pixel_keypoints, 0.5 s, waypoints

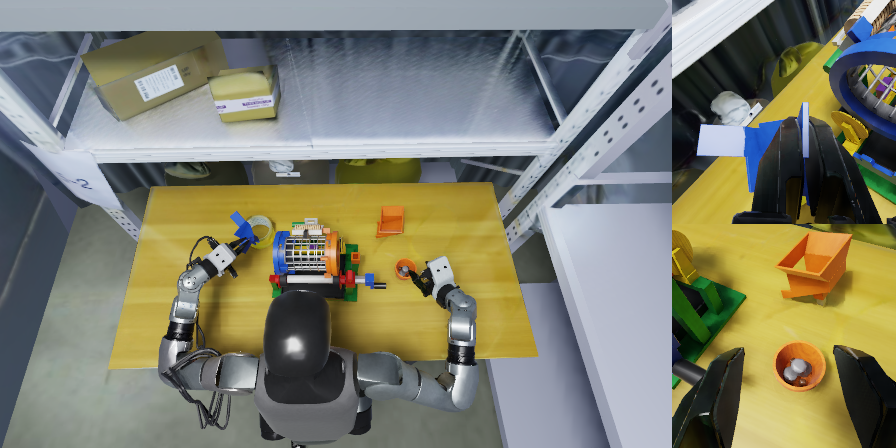R 225 120 1003, -41 -45 80, 90 -37 25, 49. L -240 47 986, 63 -54 55, 62 78 6, 3. Camera 1116, 2 -46 -89

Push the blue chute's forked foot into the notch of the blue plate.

R612607500572575499595558501 L377565505421542507419534505
